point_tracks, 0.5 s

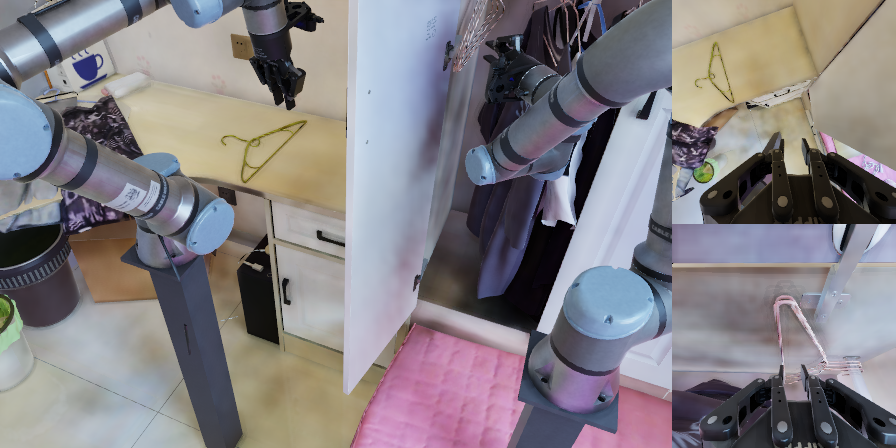R 348 -390 1212, -31 -61 72, -1 -76 -65, 30. L -106 -255 1116, 12 67 74, 75 43 -51, 31. Camera 974, 0 -76 -65
0: (520.5, 73.0, 1.125)
1: (488.7, 61.8, 1.228)
2: (492.5, 40.2, 1.196)
10: (273.0, 48.6, 1.028)
11: (293.4, 104.9, 1.103)
12: (276.3, 97.2, 1.129)

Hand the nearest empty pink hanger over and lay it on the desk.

0: (515.0, 75.9, 1.141)
1: (484.5, 62.1, 1.241)
2: (487.4, 45.3, 1.215)
10: (273.0, 48.7, 1.028)
11: (293.3, 105.0, 1.103)
12: (276.4, 97.4, 1.129)
